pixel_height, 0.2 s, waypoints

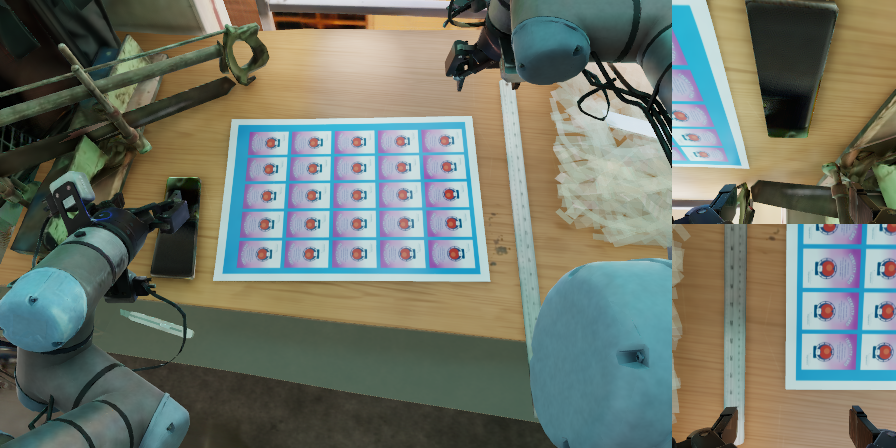R 220 675 530, 1 100 10, -100 0 2, 88. L -335 666 328, -1 65 76, -100 -1 0, 88. Camera 802, -5 92 38, 100 6 0

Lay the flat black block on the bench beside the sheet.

R486085128501500501501 L150197134500500500500
